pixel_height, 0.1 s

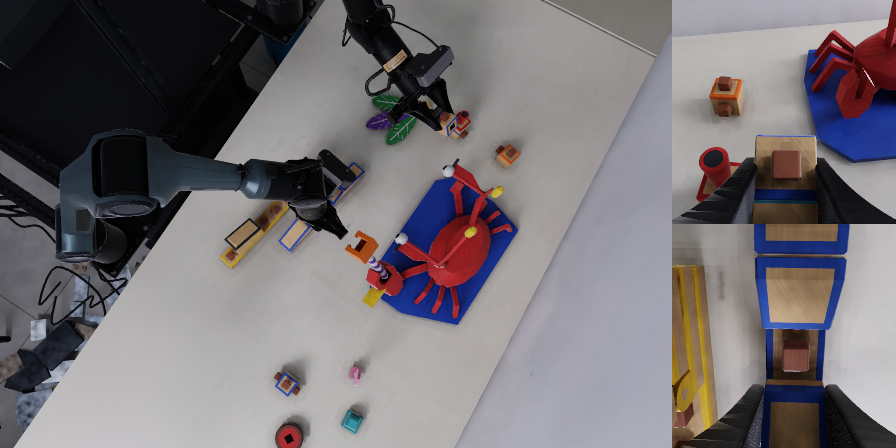R -44 925 221, 1 100 2, 74 0 -68, 31. L 203 864 396, 66 46 -59, -67 1 -74, 31. Camera 964, 0 98 21, 100 0 0

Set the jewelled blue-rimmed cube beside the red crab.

R314213038500500500469 L436134081499513498469
